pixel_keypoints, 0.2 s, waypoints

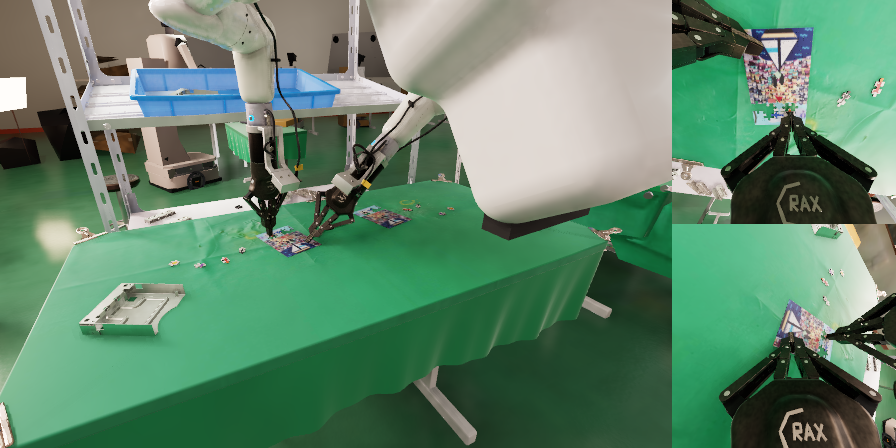R -63 35 828, -64 77 0, -76 -63 18, 0. L -170 17 871, -1 92 40, -75 26 -60, 0. Camera 381, 0 -92 -40

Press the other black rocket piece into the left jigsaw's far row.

R505465500 L430442501
